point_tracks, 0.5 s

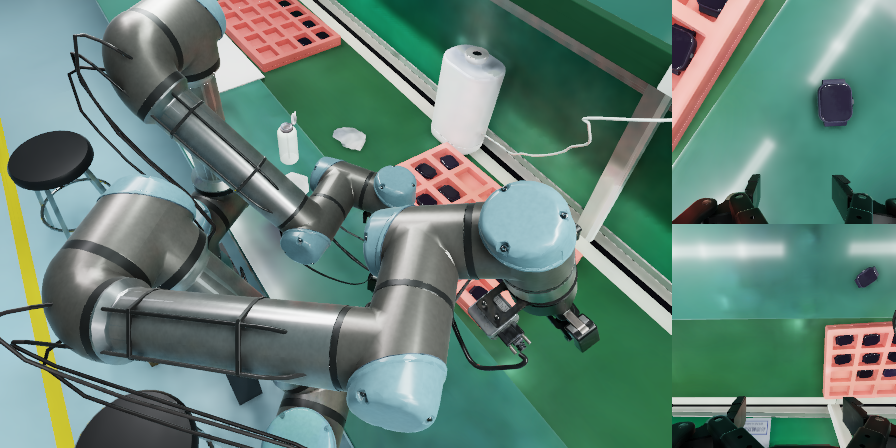R 293 116 670, 42 38 82, -49 -67 56, 87. L 104 123 1091, -1 63 78, -41 71 -57, 67. Camera 1011, 0 -63 -78
0: (541.8, 284.3, 0.571)
1: (578.0, 339.3, 0.640)
2: (520.9, 280.0, 0.700)
10: (387.1, 247.2, 0.998)
11: (375.2, 293.9, 1.066)
12: (389.0, 264.2, 1.116)

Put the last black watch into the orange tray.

0: (541.8, 284.3, 0.571)
1: (578.1, 339.3, 0.640)
2: (520.9, 279.9, 0.700)
10: (410.6, 282.0, 0.959)
11: (398.5, 328.7, 1.026)
12: (408.2, 295.3, 1.078)
